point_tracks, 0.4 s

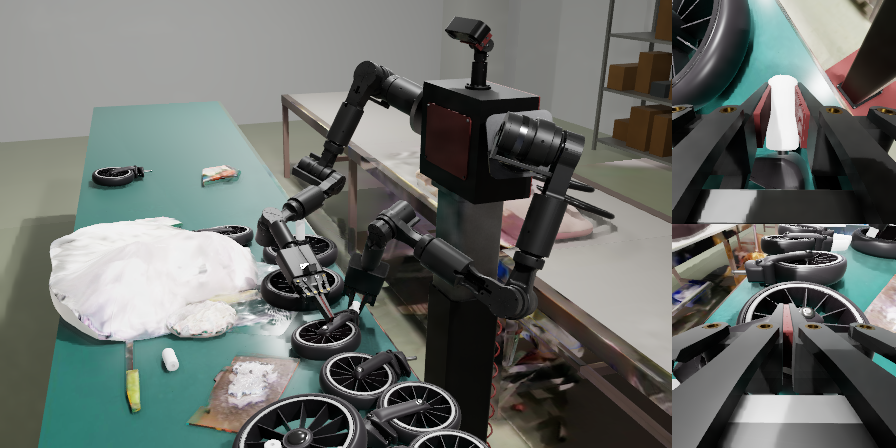R -19 225 1789, 44 69 -58, -87 17 -46, 0. L 52 219 1929, -13 56 82, 94 32 -7, 20. Camera 897, 0 -94 -34
0: (308.1, 279.7, 1.859)
1: (332.0, 314.5, 1.794)
2: (324.9, 316.3, 1.785)
10: (362.7, 284.5, 1.830)
11: (362.7, 309.2, 1.927)
12: (348.3, 304.2, 1.930)

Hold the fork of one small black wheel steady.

0: (308.1, 280.3, 1.860)
1: (331.8, 315.9, 1.797)
2: (324.7, 317.7, 1.788)
10: (362.6, 285.5, 1.824)
11: (361.7, 310.2, 1.921)
12: (349.0, 305.8, 1.923)
